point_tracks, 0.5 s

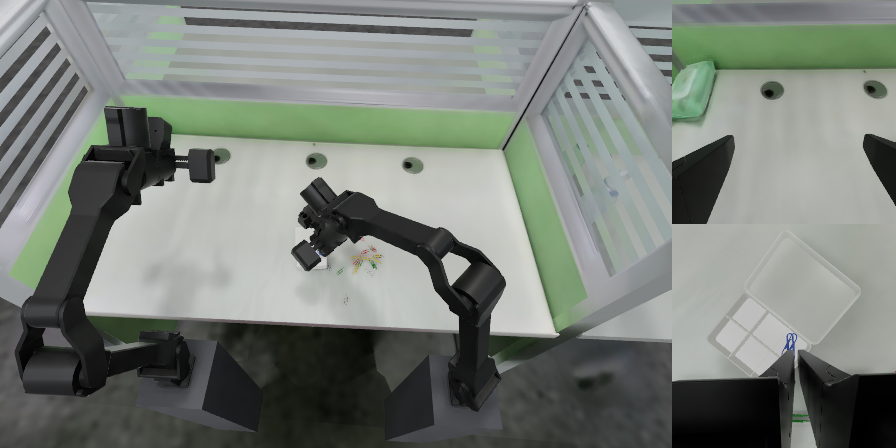R -31 50 898, -26 29 92, 73 -57 38, 3. L -322 -133 749, 1 -31 95, 100 5 0, 86. Camera 845, 3 -54 -84
0: (336.1, 231.2, 0.787)
1: (319.9, 247.1, 0.893)
2: (326.7, 241.6, 0.902)
10: (150.3, 168.6, 0.635)
11: (205.2, 160.4, 0.749)
12: (153.6, 157.7, 0.749)

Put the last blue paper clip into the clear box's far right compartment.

0: (338.7, 225.6, 0.767)
1: (319.5, 244.4, 0.871)
2: (331.1, 235.2, 0.885)
10: (150.3, 168.6, 0.635)
11: (205.1, 160.4, 0.749)
12: (153.5, 157.7, 0.749)
